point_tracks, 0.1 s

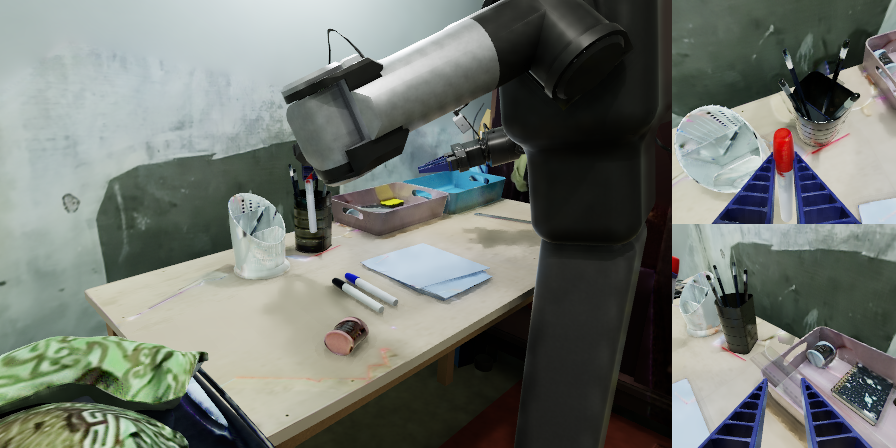R 218 -140 1240, -96 20 18, 10 -32 94, 31. L -58 -101 1043, -41 39 82, 90 0 44, 17. Camera 435, -1 -95 -32
0: (470.2, 157.9, 1.218)
1: (422.8, 170.9, 1.216)
2: (421.5, 166.4, 1.264)
10: (331.4, 147.3, 0.944)
11: (316.8, 177.1, 1.051)
12: (300.6, 176.3, 1.035)

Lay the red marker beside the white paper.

0: (460.9, 159.0, 1.215)
1: (414.0, 171.6, 1.205)
2: (411.8, 167.0, 1.252)
10: (337.7, 149.8, 0.945)
11: (322.2, 186.4, 1.042)
12: (313.5, 186.4, 1.033)
